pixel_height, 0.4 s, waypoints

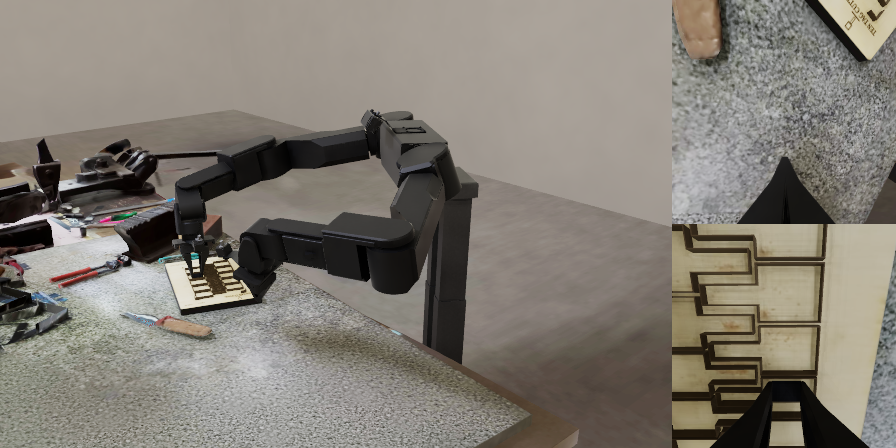R -362 742 1664, 7 98 -17, -94 0 -34, 20. L -172 677 1390, -9 95 31, 50 -23 84, 0. Base. Camera 775, 0 34 94, 100 0 0

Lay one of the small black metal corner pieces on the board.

R197273033500499501515 L258297098500500500501 B500500500
